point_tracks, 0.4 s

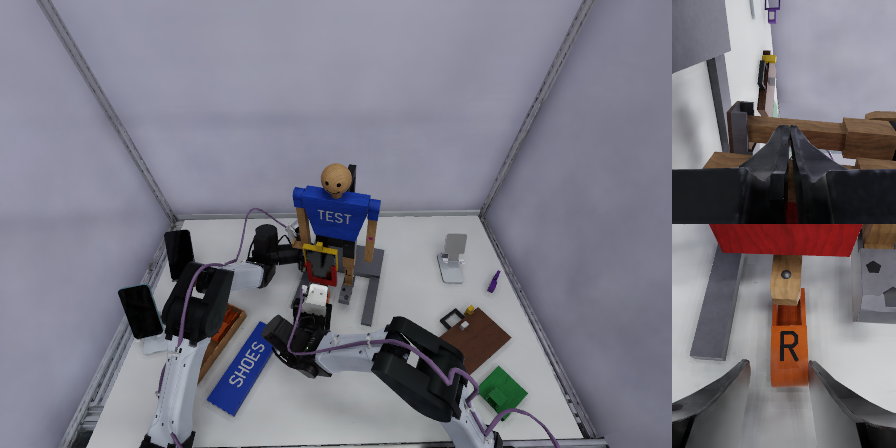R -55 240 853, 15 -45 88, 98 16 -9, 44. L -21 101 907, 96 -11 25, 12 -68 -73, 0. Camera 836, 0 -69 -72
0: (305.6, 345.8, 0.747)
1: (304.8, 309.1, 0.856)
2: (327.6, 313.5, 0.850)
10: (287.7, 264.1, 0.877)
11: (329.2, 256.4, 0.900)
12: (328.5, 260.5, 0.914)

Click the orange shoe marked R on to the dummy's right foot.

0: (309.3, 347.9, 0.770)
1: (307.8, 314.0, 0.882)
2: (330.3, 317.5, 0.875)
10: (287.7, 264.2, 0.877)
11: (329.2, 256.4, 0.900)
12: (328.5, 260.5, 0.915)
